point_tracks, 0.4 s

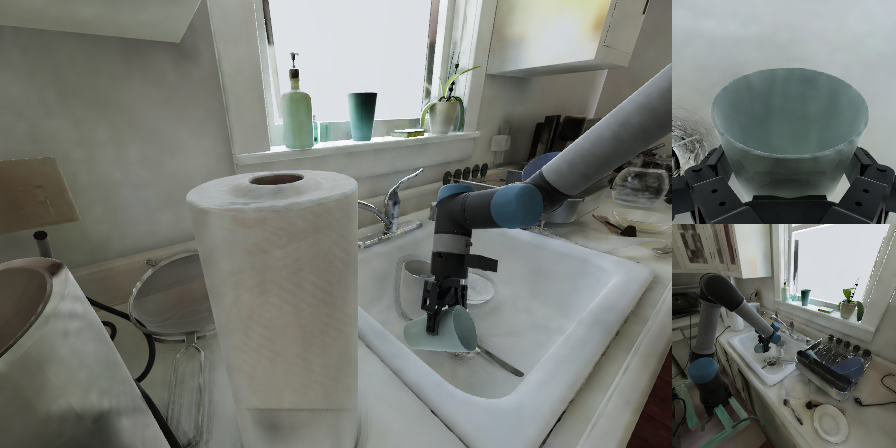R 222 217 558, -15 98 -13, -76 -19 -62, 76. Camera 521, -2 -93 -38
0: (448.6, 270.9, 0.573)
1: (454.4, 327.9, 0.588)
2: (430.5, 330.2, 0.528)

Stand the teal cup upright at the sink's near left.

0: (454.7, 273.6, 0.581)
1: (459.8, 334.3, 0.556)
2: (439.0, 329.5, 0.537)
